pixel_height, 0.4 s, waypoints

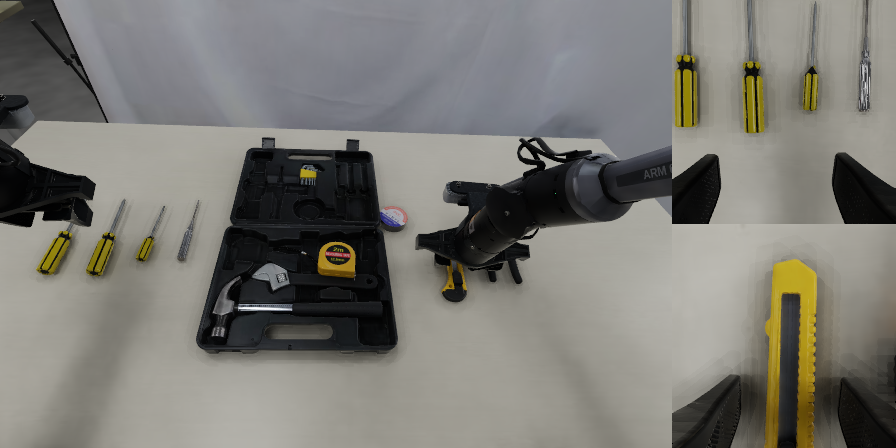R 223 459 331, 3 94 33, 99 0 -10, 50. L -333 315 280, -3 94 35, 100 0 8, 60. Camera 472, 3 75 66, 100 -4 0

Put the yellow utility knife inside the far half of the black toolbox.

R456263010498501499450 L053214157500500500501
